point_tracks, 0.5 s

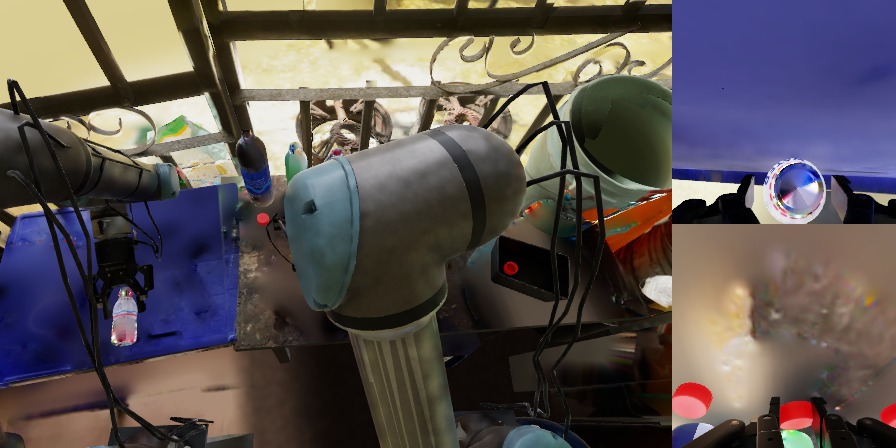R -89 -14 959, -14 -7 99, -98 16 -12, 28. L -474 200 848, 18 98 -4, 97 -17 14, 66. Camera 867, 5 -46 -89
0: (303.2, 221.2, 0.840)
1: (310.2, 216.9, 0.962)
2: (291.3, 219.9, 0.956)
10: (116.5, 260.2, 0.853)
11: (145.0, 309.0, 0.854)
12: (104.5, 316.9, 0.842)

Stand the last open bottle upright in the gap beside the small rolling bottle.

0: (303.3, 221.1, 0.840)
1: (313.4, 216.3, 0.963)
2: (288.2, 220.4, 0.955)
10: (116.0, 259.7, 0.851)
11: (130.3, 311.4, 0.848)
12: (118.5, 313.7, 0.845)
